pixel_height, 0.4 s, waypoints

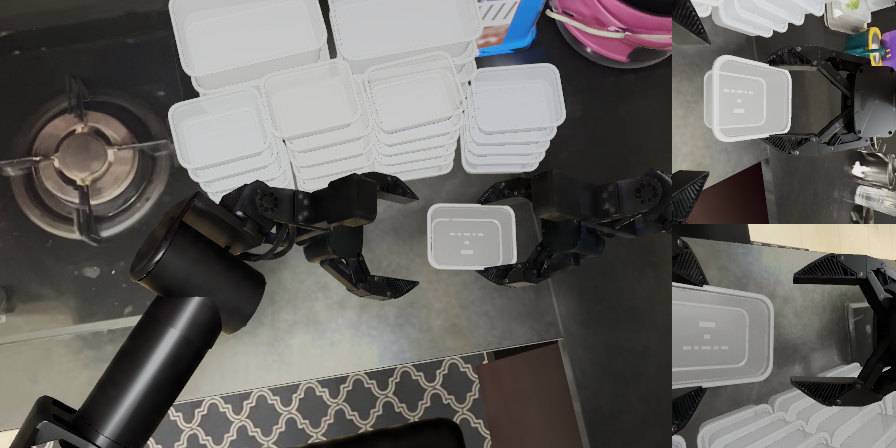R 187 908 210, -64 77 2, 2 -1 100, 80. L 108 894 202, 82 57 -2, -2 1 -100, 103. Camera 1023, 0 97 25, 100 0 0

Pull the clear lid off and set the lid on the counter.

R472244107500500501459 L429245126500500500500
